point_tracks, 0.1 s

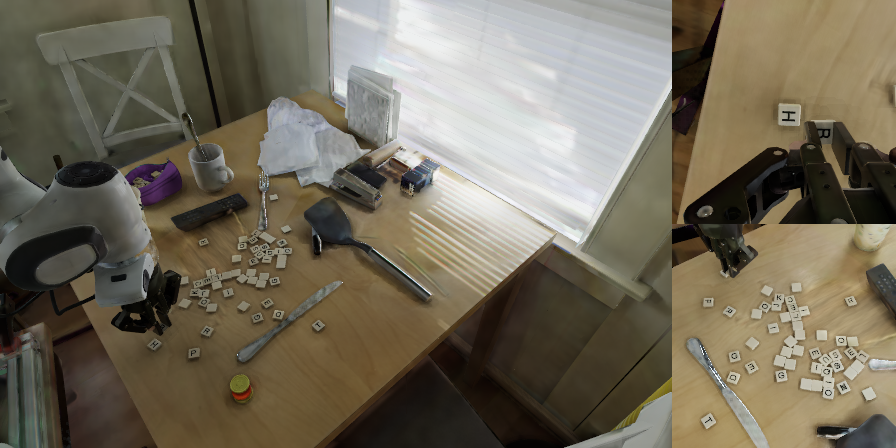R -319 183 804, 0 72 69, 52 -59 62, 17. Camera 732, -1 -71 -70
0: (140.4, 282.6, 0.722)
1: (152.7, 332.0, 0.793)
2: (168.2, 317.1, 0.816)

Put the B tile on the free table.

0: (118.0, 275.7, 0.732)
1: (136.9, 320.9, 0.810)
2: (145.8, 312.9, 0.822)
